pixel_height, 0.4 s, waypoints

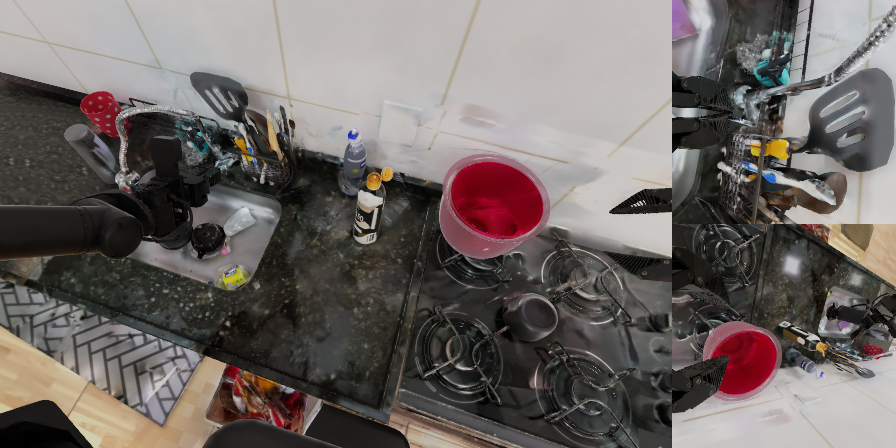R 396 448 219, -56 73 39, 27 -28 92, 59. L -310 709 524, 11 57 81, 99 0 -14, 0. Camera 815, 0 89 46, 100 0 0

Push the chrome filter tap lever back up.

R609233367500500500501 L214161124500499500500
